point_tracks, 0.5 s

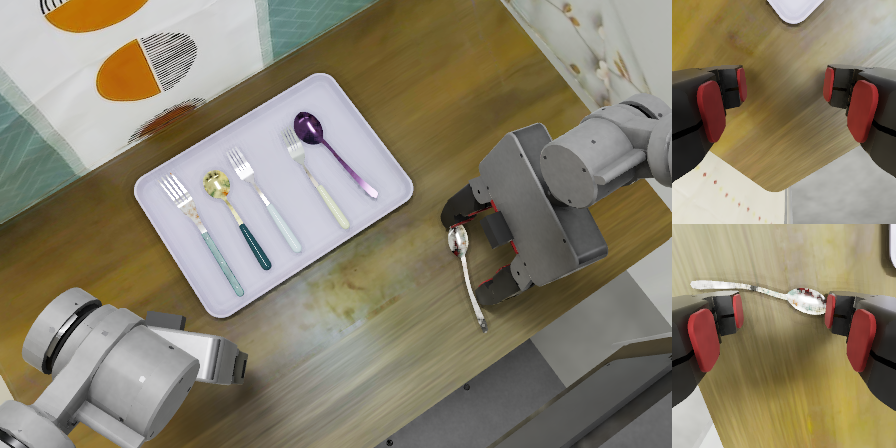R 213 48 1031, -15 30 94, -37 -90 22, 106. L -201 189 917, 0 25 97, 98 18 -4, 106. Camera 1032, 0 -25 -97
0: (504.2, 232.9, 0.918)
1: (491.1, 292.7, 1.017)
2: (456.9, 218.4, 1.045)
10: (168.9, 356.5, 0.801)
11: (234.4, 370.5, 0.914)
12: (145.4, 352.8, 0.920)

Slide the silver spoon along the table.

0: (502.0, 234.9, 0.918)
1: (489.0, 294.5, 1.017)
2: (455.4, 220.1, 1.045)
10: (168.9, 356.6, 0.801)
11: (234.4, 370.6, 0.914)
12: (145.4, 352.8, 0.920)
